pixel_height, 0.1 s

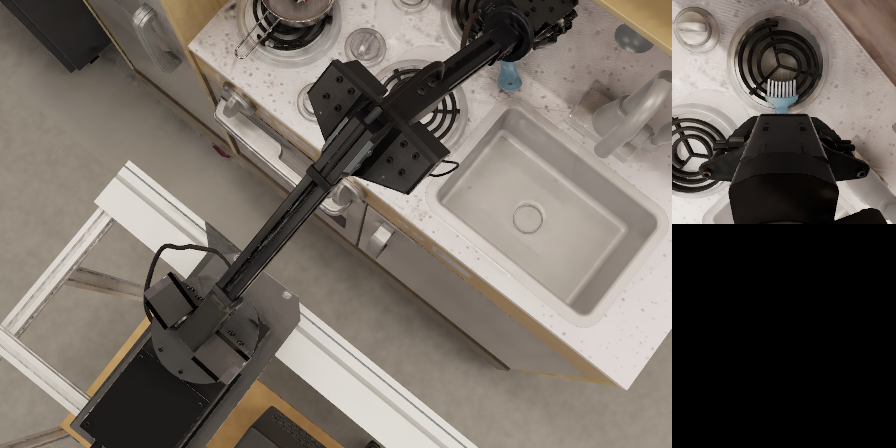R 211 768 346, 6 97 22, 99 -9 11, 41. Camera 842, 0 99 17, 100 0 0

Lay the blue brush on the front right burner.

R518052059500499501501
